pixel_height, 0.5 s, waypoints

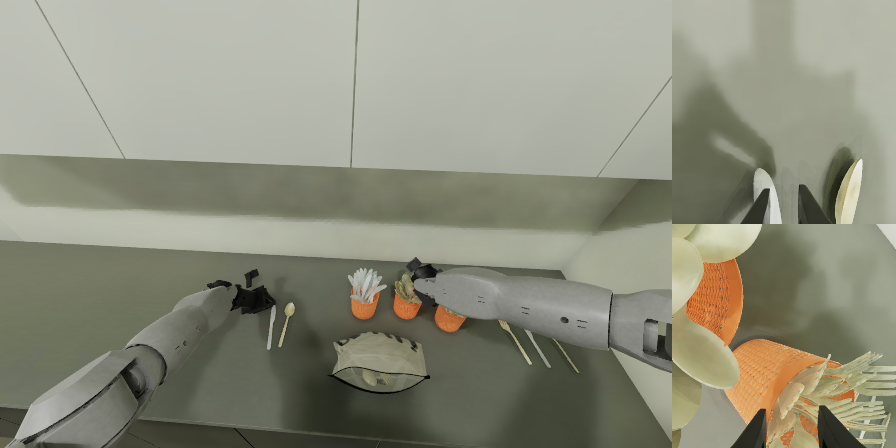R 316 725 492, 41 81 41, 76 -56 35, 25. L -226 860 537, 54 77 33, 82 -58 0, 14. Base. Camera 884, 0 67 74, 100 0 0

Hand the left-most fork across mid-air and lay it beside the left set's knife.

R438294154499500499501 L272303024500500500501 B500500500
